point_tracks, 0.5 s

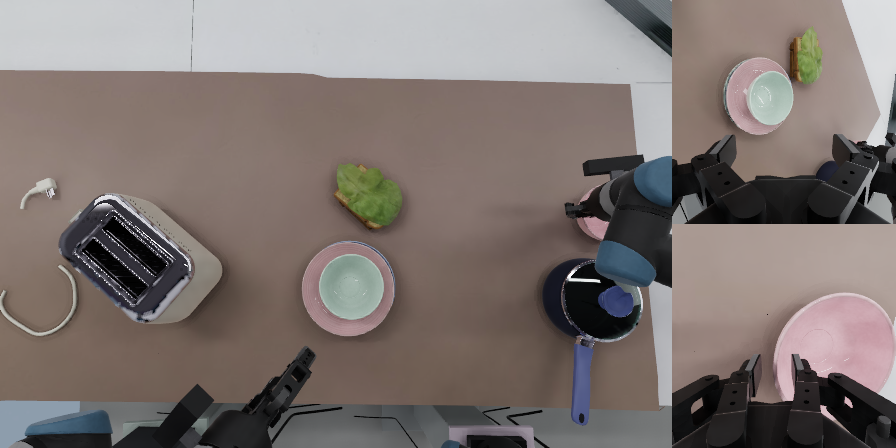R 551 -25 824, 21 14 97, 98 -8 -20, 28. L -62 204 518, 38 -34 86, 55 -67 -50, 85. Camera 875, 1 -15 -99
0: (612.4, 202.1, 0.708)
1: (573.0, 213.6, 0.829)
2: (597.1, 211.6, 0.819)
10: (239.1, 443.5, 0.414)
11: (310.7, 352.0, 0.492)
12: (273.4, 387.4, 0.544)

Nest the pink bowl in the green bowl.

0: (611.3, 203.5, 0.713)
1: (578.7, 214.1, 0.831)
2: (588.7, 213.3, 0.827)
10: (239.3, 443.7, 0.414)
11: (310.9, 352.1, 0.492)
12: (273.4, 387.6, 0.544)
